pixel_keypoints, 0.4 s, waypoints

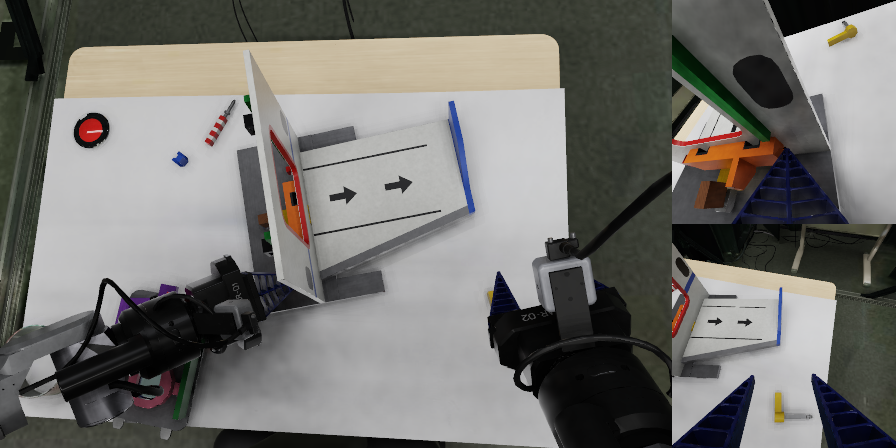R 203 51 637, -8 -57 82, 97 -25 -7, 58. L -51 73 819, 87 -32 38, 28 95 16, 0. Camera 856, -13 -21 -97

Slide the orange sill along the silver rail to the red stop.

R737699500653586500730557499 L379618502465580502460559502
